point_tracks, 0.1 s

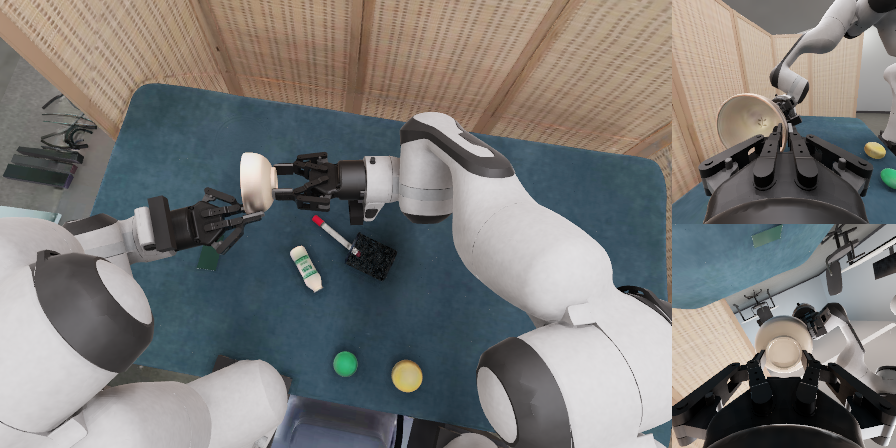R -103 -79 812, -100 2 -5, 5 76 -65, 55. L -154 -22 804, 97 -24 5, 24 95 -18, 8. Camera 1021, 0 -26 -96
0: (345.1, 180.3, 0.818)
1: (281.4, 167.7, 0.836)
2: (280.1, 195.9, 0.788)
10: (188.3, 227.6, 0.797)
11: (254.3, 219.4, 0.801)
12: (251.1, 205.0, 0.806)

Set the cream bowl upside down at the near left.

0: (343.9, 181.0, 0.818)
1: (279.8, 176.0, 0.822)
2: (279.3, 188.9, 0.800)
10: (188.9, 227.2, 0.798)
11: (256.4, 226.5, 0.799)
12: (250.4, 198.2, 0.808)
